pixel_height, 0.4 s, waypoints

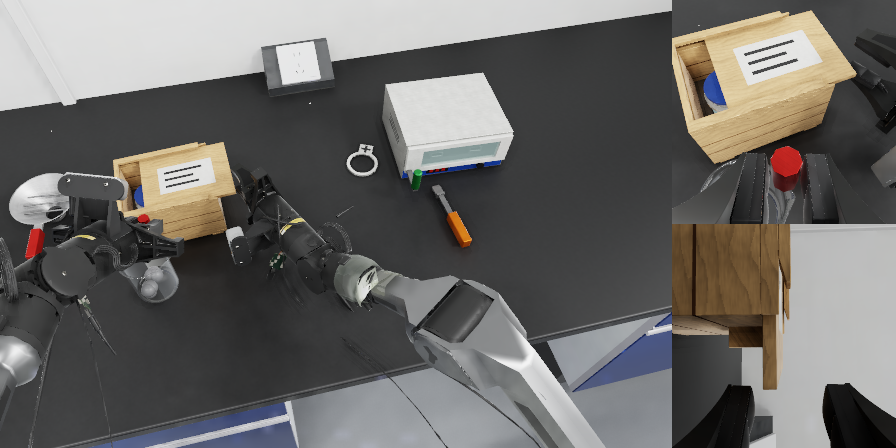R -158 675 550, -64 1 77, -2 -100 0, 33. L -265 587 399, 11 64 76, 99 0 -13, 15. Camera 778, 0 82 57, 100 0 0

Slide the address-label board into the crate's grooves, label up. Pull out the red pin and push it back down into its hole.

R254174104476493525501 L143226191500500500485
